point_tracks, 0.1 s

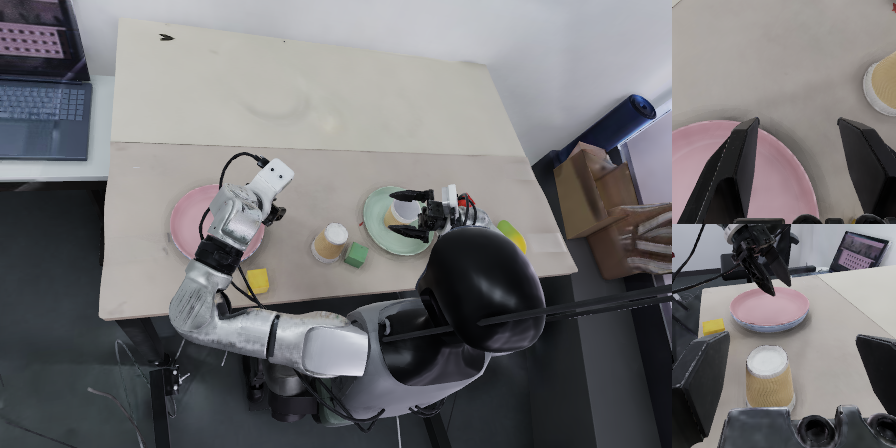R 115 -24 795, -98 -16 -13, 7 -86 51, 70. L -122 -38 792, 21 -6 98, 76 64 -13, 45. Camera 806, 29 -44 -85
0: (450.7, 221.7, 0.810)
1: (393.9, 231.8, 0.772)
2: (393.8, 193.6, 0.818)
10: (248.6, 205.4, 0.675)
11: (286.5, 215.0, 0.788)
12: (262.4, 194.4, 0.796)

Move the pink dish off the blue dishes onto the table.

0: (445.9, 221.4, 0.805)
1: (386.7, 236.7, 0.782)
2: (386.6, 198.1, 0.826)
10: (230.8, 208.0, 0.661)
11: (266.5, 209.0, 0.778)
12: (241.3, 192.7, 0.779)
